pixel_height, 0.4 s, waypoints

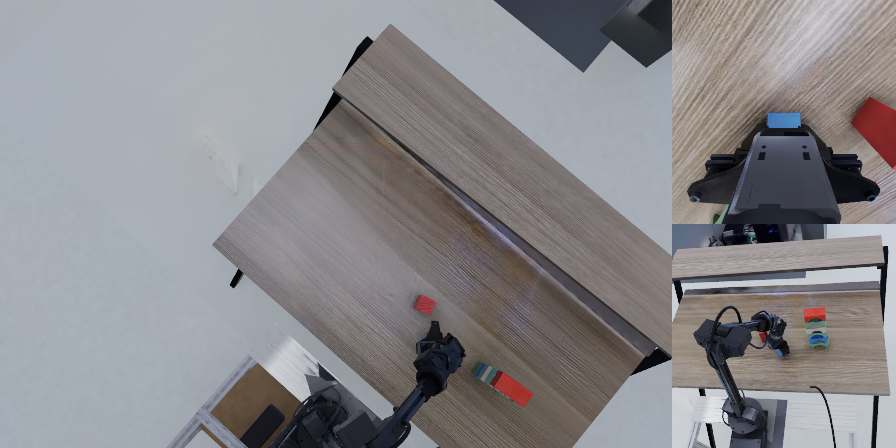R 187 1170 -113, 0 100 0, -2 0 100, 28. Camera 1184, 0 99 11, 100 0 0

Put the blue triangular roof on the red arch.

R442348067503506496472
